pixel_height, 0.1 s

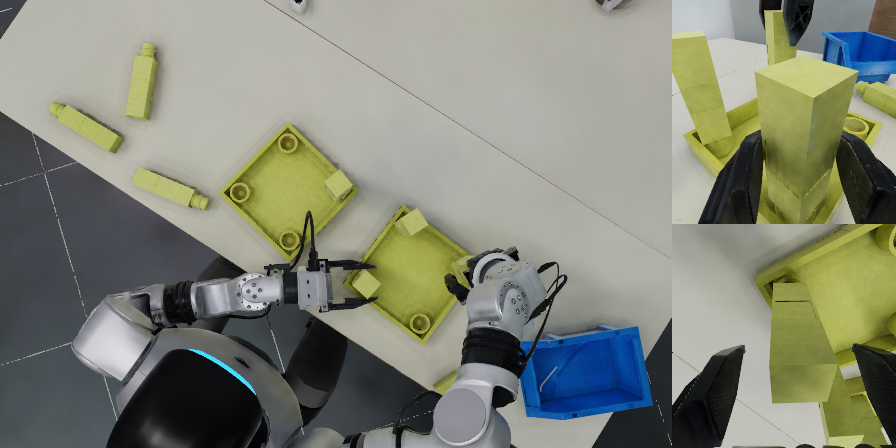R 202 922 -20, -8 99 11, -89 -2 -46, 69. L 52 961 -43, 99 10 6, 6 0 -100, 42. Camera 1043, 0 100 5, 100 0 0

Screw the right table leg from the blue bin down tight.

R475269122500501499501 L369283081500500500458
